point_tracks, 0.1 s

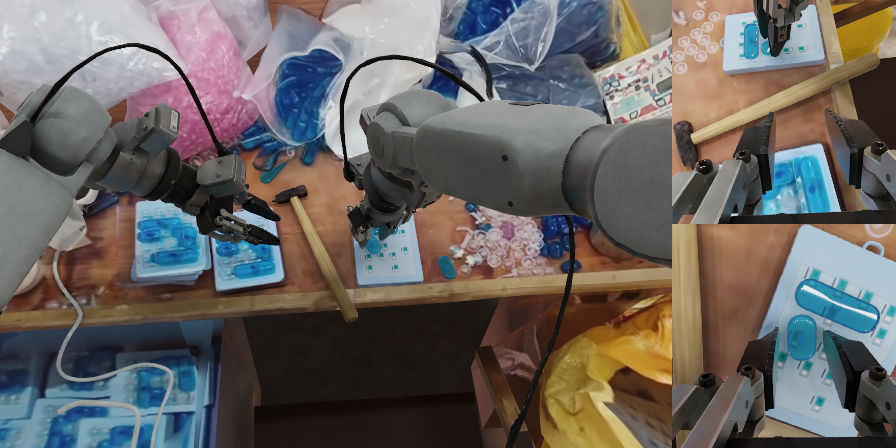R 53 24 969, -8 42 90, 90 -36 24, 31. L -84 8 886, 68 37 64, 5 84 -54, 32. Camera 837, 0 -57 -82
0: (383.7, 203.8, 0.861)
1: (356.6, 247.0, 0.963)
2: (387.5, 234.2, 0.975)
10: (201.6, 194.2, 0.809)
11: (273.2, 246.1, 0.872)
12: (273.4, 213.5, 0.900)

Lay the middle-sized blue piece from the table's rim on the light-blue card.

0: (392.4, 199.1, 0.840)
1: (362.8, 241.5, 0.943)
2: (394.8, 228.8, 0.955)
10: (201.7, 194.2, 0.809)
11: (273.4, 246.2, 0.872)
12: (273.5, 213.5, 0.900)
